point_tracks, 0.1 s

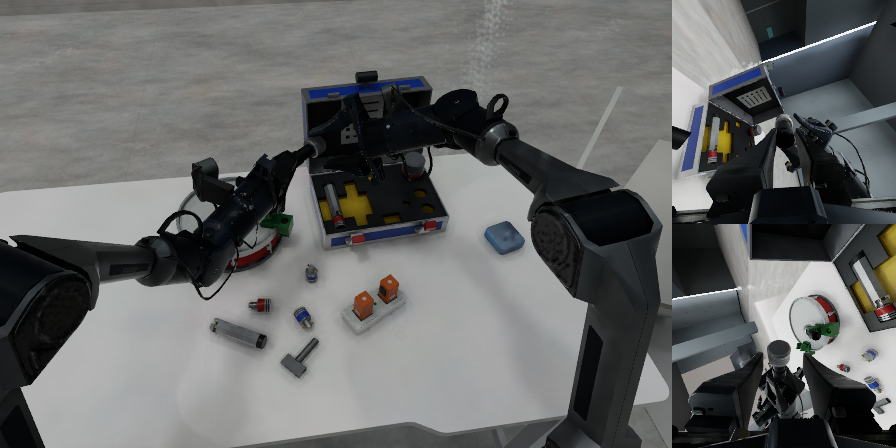R -16 -123 750, -87 10 49, 34 84 42, 49. L -75 -93 727, 50 -66 56, 23 -53 -82, 24. Camera 723, 2 -65 -76
0: (395.2, 133.4, 0.691)
1: (318.9, 128.3, 0.736)
2: (333.6, 167.0, 0.764)
10: (240.6, 213.8, 0.659)
11: (290.0, 155.5, 0.709)
12: (286.1, 173.1, 0.744)

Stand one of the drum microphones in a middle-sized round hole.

0: (390.4, 131.6, 0.693)
1: (314.9, 125.5, 0.738)
2: (329.4, 164.2, 0.767)
10: (240.5, 213.8, 0.659)
11: (288.8, 160.5, 0.719)
12: (287.0, 168.6, 0.735)
